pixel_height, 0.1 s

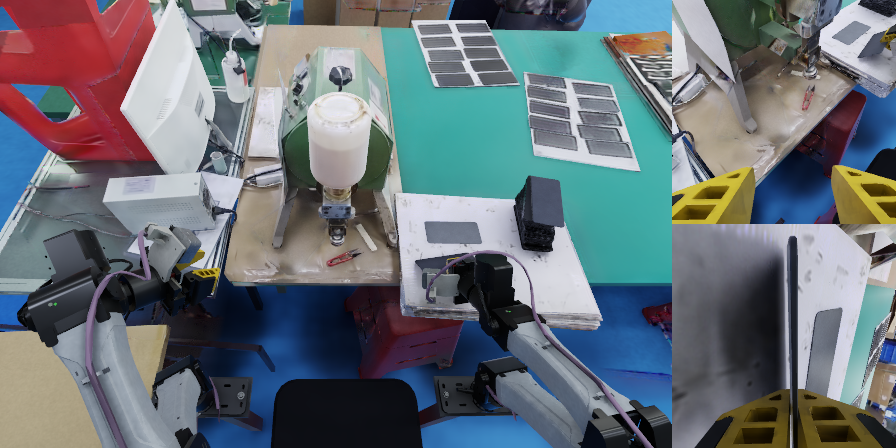R 300 776 393, -14 61 78, -11 -79 60, 2. L -213 562 282, 61 50 61, 71 -1 -70, 43. Camera 868, 2 84 55, 100 -2 0

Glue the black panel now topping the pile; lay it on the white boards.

R451267088499500500498 L206265306500500500499
